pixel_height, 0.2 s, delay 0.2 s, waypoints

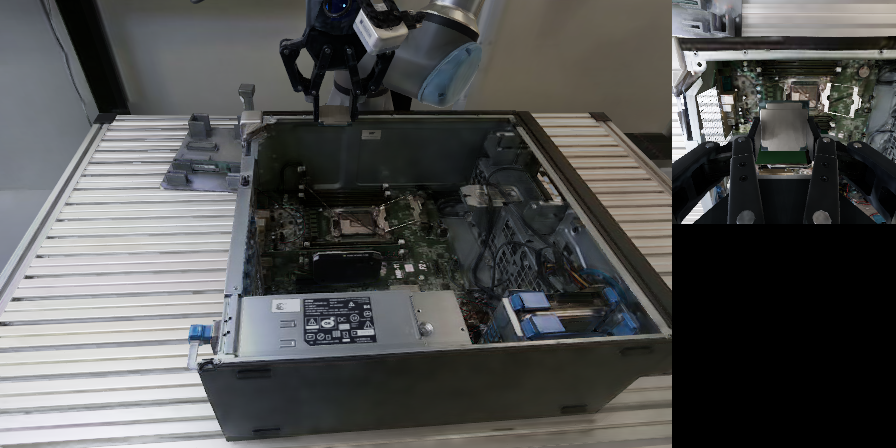R 9 289 510, 0 100 0, 100 0 8, 44. Camera 507, 3 70 71, 100 -4 0

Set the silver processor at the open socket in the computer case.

R358194092500500500460
